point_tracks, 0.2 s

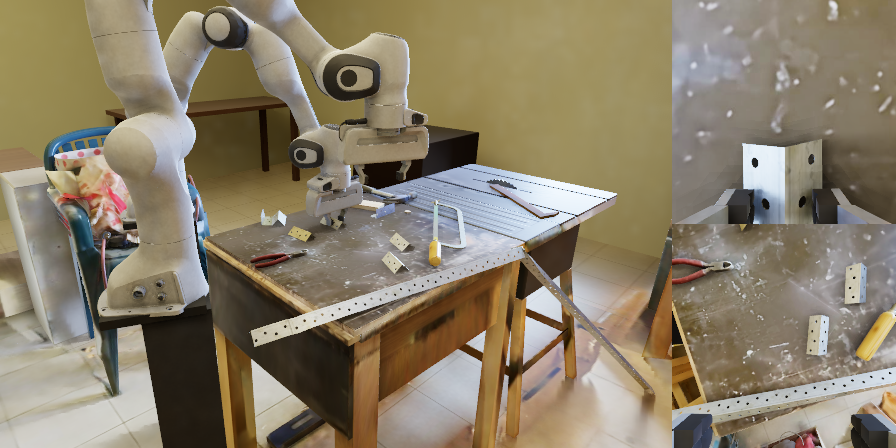R 101 -103 1019, -1 93 36, 93 -13 35, 76. L -1 -12 1436, 0 93 36, -75 24 -61, 32. Camera 521, 0 -93 -36
0: (385.1, 120.9, 0.976)
1: (362.6, 178.8, 1.002)
2: (402.0, 174.8, 1.036)
10: (335.6, 182.4, 1.393)
11: (329.2, 222.1, 1.420)
12: (341.9, 218.1, 1.452)

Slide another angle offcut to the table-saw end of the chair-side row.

0: (385.1, 120.9, 0.976)
1: (362.2, 178.8, 1.002)
2: (402.3, 174.7, 1.036)
10: (337.6, 183.9, 1.390)
11: (330.8, 223.6, 1.417)
12: (343.7, 219.9, 1.448)
